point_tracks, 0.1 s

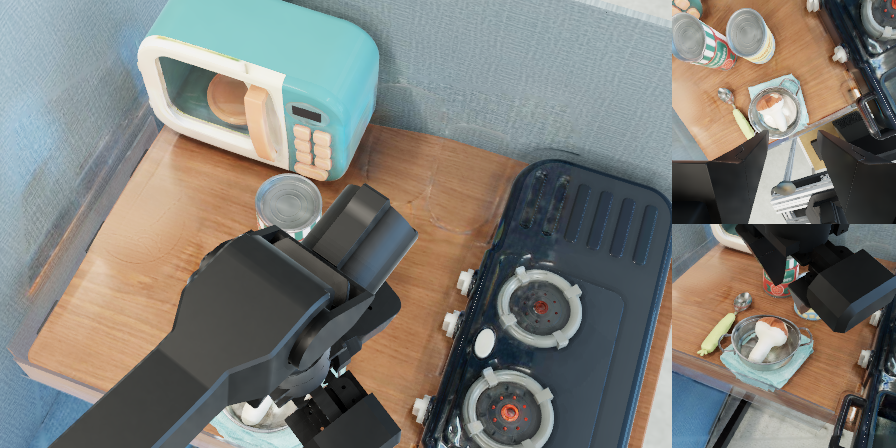R -33 120 728, 0 29 96, 61 76 -23, 44. Camera 850, 0 -48 -88
0: (287.2, 349.9, 0.614)
1: (270.9, 342.5, 0.736)
2: (318.8, 405.9, 0.721)

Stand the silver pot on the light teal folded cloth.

done
